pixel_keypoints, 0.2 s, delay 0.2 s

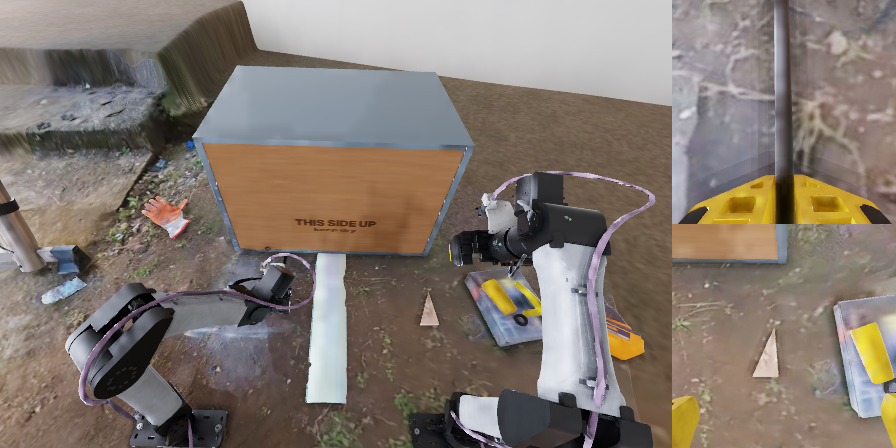R 312 63 627, -1 23 97, 100 -1 2, 94. L -174 213 862, 0 11 99, 100 3 -1, 9. Camera 807, 0 -67 -74

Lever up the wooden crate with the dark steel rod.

R678529500 L435604528447597524441597524
